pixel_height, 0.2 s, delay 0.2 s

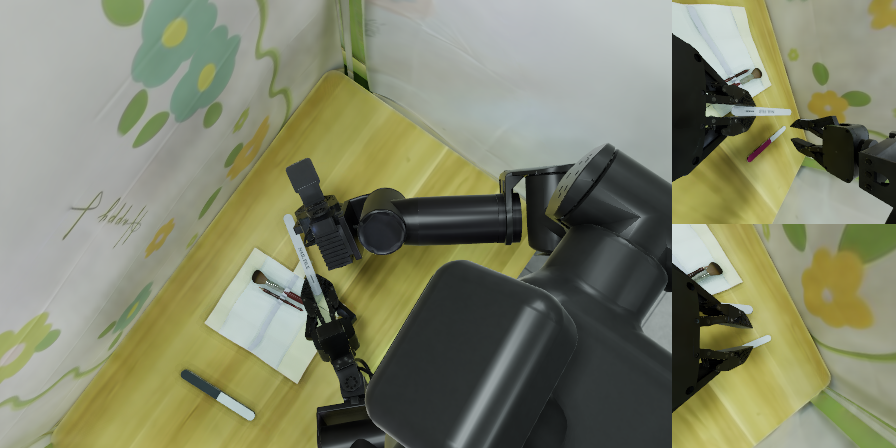R -31 1224 150, -12 94 31, 92 -2 40, 35. L -33 1247 -5, -32 55 77, 93 0 38, 18. Camera 1316, 1 100 9, 100 -1 0

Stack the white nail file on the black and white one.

R315193101498492498501 L287339071499472500482
